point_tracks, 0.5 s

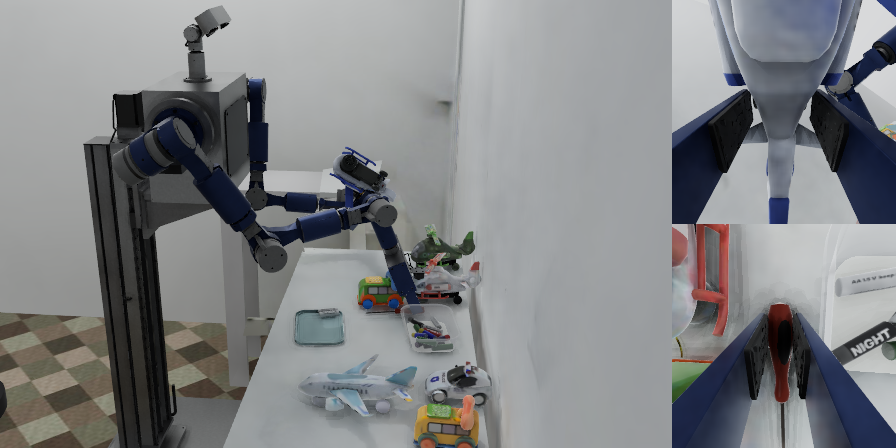R 200 207 1892, 37 83 42, 7 42 -90, 17. L 100 -99 1967, 20 -27 -94, -48 81 -33, 45. Camera 868, 0 -94 -34
0: (399.3, 267.8, 1.842)
1: (414.1, 302.5, 1.909)
2: (416.5, 310.1, 1.876)
10: (363.2, 199.7, 2.080)
11: (368.3, 195.9, 1.956)
12: (379.7, 176.3, 1.977)

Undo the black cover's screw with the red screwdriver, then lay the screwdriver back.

0: (380.2, 229.5, 1.791)
1: (401.7, 264.9, 1.851)
2: (403.0, 268.9, 1.833)
10: (363.3, 199.7, 2.080)
11: (372.3, 189.2, 1.963)
12: (375.9, 183.2, 1.970)
